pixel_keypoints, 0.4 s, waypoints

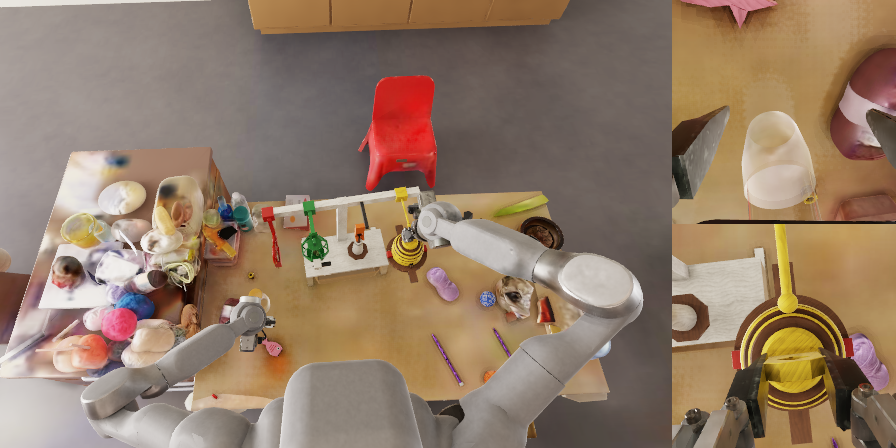R 231 42 1223, -5 16 99, 99 -15 7, 36. L -281 340 1367, -14 29 95, -99 -6 -12, 87. Camera 1451, -1 -46 -89

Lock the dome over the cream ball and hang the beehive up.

R584506499570514500576513498 L410639504391638496424643507
